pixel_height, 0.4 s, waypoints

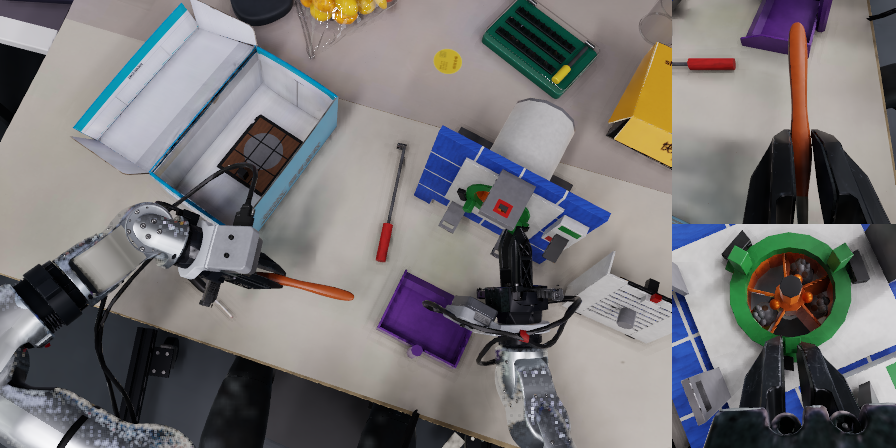R 217 691 184, -4 -21 98, 32 -93 -18, 8. L -74 714 136, 77 61 -18, -23 0 -97, 12. Camera 807, 0 96 28, 100 0 0

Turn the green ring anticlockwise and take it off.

R518235123489501482492 L276278093500500500488
